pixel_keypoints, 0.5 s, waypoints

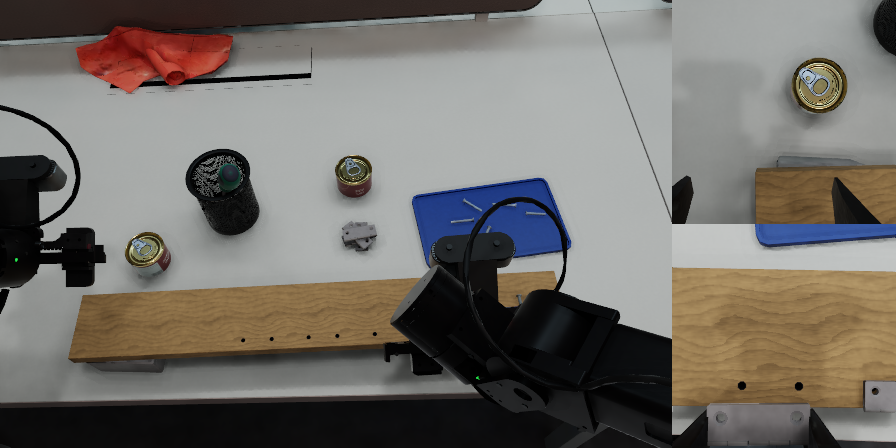R 135 120 620, 3 5 100, 100 -7 -3, 46. L -315 40 646, 7 6 100, 100 -2 -7, 66. Camera 691, -7 -53 -85

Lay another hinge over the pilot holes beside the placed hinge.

R648692500597662501653657499 L158554500266552500190553500
